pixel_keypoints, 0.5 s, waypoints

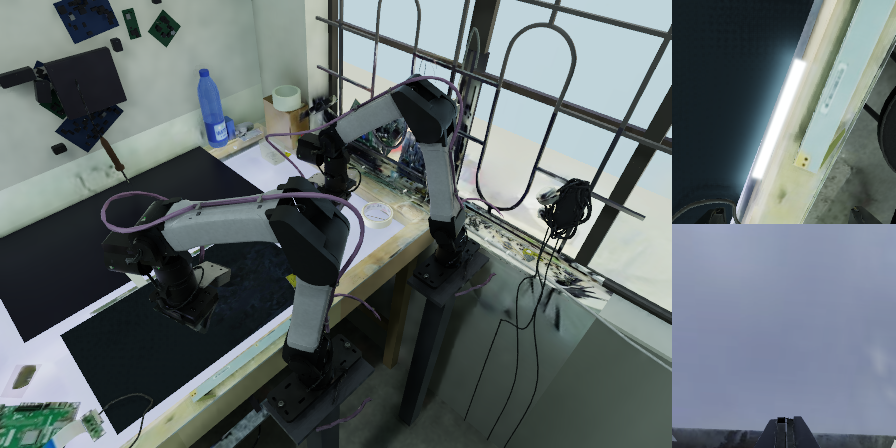R -1 -34 1202, 0 73 68, 63 -53 56, 0. L -265 185 822, 0 73 68, 90 29 -32, 39. Camera 856, 0 -73 -69

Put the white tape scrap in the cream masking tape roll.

R500447469491506465503492480 L344586500373657499346638501
